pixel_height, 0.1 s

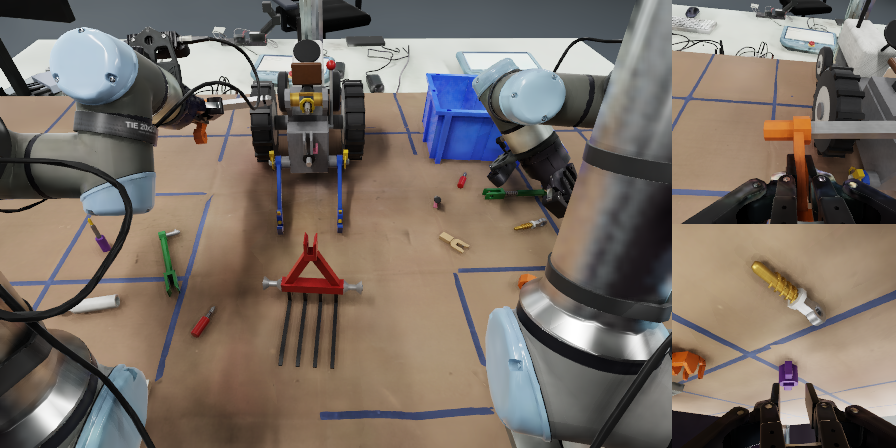R 462 498 529, 59 69 -42, 57 2 82, 27. L -242 360 640, 2 62 79, 99 -11 6, 11. Camera 562, 1 70 71, 100 -1 0

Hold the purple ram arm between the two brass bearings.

R579219064500500500499 L209114213516500513489
